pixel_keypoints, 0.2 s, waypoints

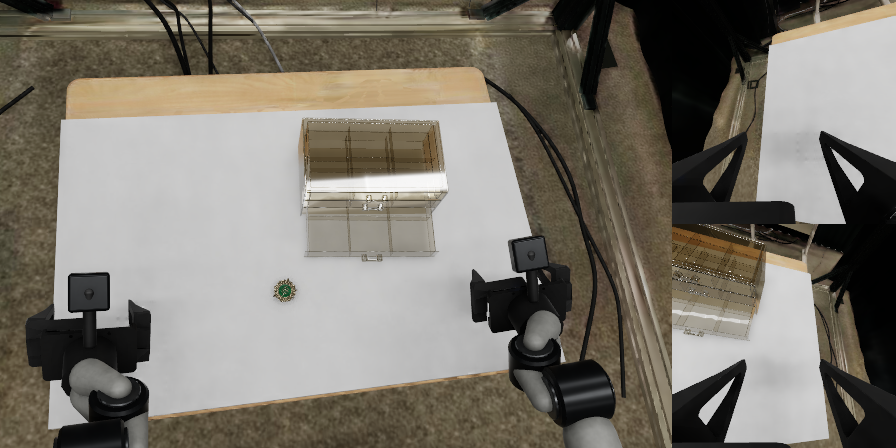R 252 71 813, -6 -47 88, 98 -17 -3, 89. L -318 113 716, -35 -44 83, 92 -1 39, 89. Base. Camera 873, 13 -35 -93

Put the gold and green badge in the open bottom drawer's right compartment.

R708660494640594495712573496 L256720500 B509500509
